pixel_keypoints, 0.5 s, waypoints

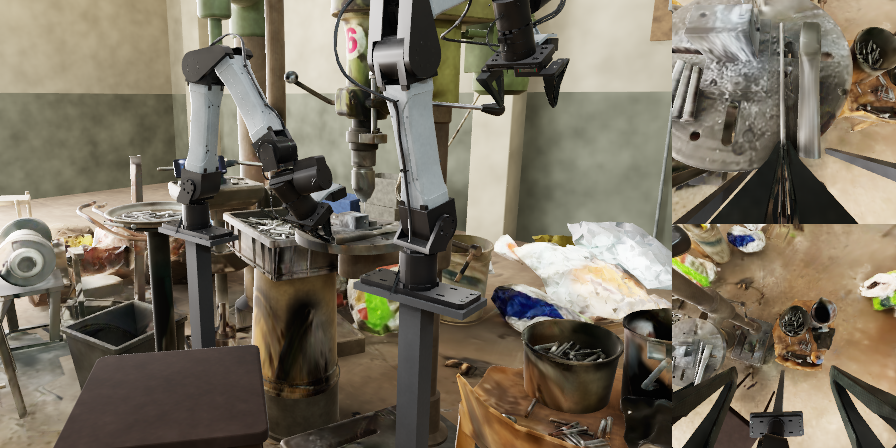R 350 -230 1003, 33 76 55, 73 16 -66, 98. L -21 29 1239, 50 65 57, 64 17 -75, 5. Camera 486, 0 -97 -22

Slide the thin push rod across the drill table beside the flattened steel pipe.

R675216500658302501708310514 L463464500497519497485514506
